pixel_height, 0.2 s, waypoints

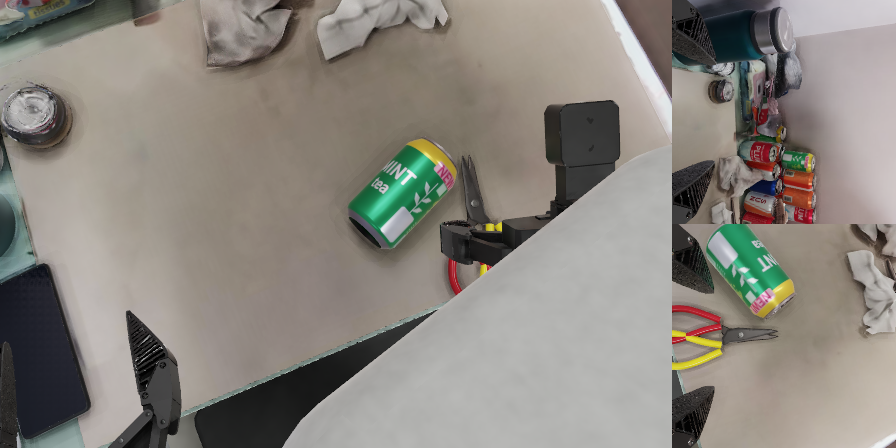R 163 817 139, -14 93 35, 99 10 12, 89. L -207 646 33, -23 28 93, 97 -2 25, 92. Camera 884, 0 99 16, 100 0 0

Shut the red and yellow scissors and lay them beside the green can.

R500219069501500500503
